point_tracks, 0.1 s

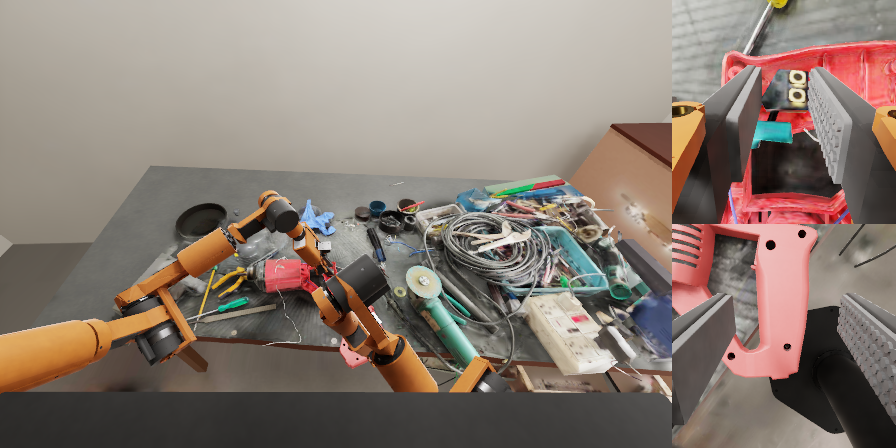R 73 281 651, 27 52 81, 56 61 -57, 54. L -22 137 844, 38 57 73, 10 76 -65, 25. Base. Camera 751, 0 -69 -73
0: (356.4, 333.0, 0.553)
1: (357.5, 330.0, 0.672)
2: (376.9, 356.4, 0.630)
10: (311.5, 249.1, 0.757)
11: (329.5, 275.2, 0.830)
12: (328.4, 262.6, 0.859)
base: (0.000, 0.000, 0.000)

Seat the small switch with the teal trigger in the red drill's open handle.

0: (356.5, 333.0, 0.553)
1: (357.4, 329.8, 0.672)
2: (377.1, 356.6, 0.630)
10: (311.6, 249.4, 0.758)
11: (329.8, 277.3, 0.826)
12: (328.2, 261.1, 0.864)
